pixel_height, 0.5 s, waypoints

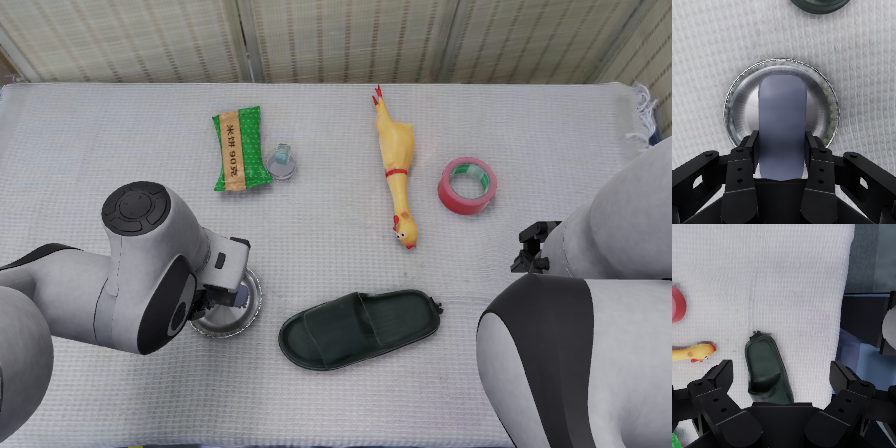R 221 554 126, 1 100 1, 1 1 -100, 85. L -202 788 209, 0 100 0, -20 0 -98, 37. Camera 863, 1 92 38, 100 -1 0

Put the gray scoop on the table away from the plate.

L120329083499443499463
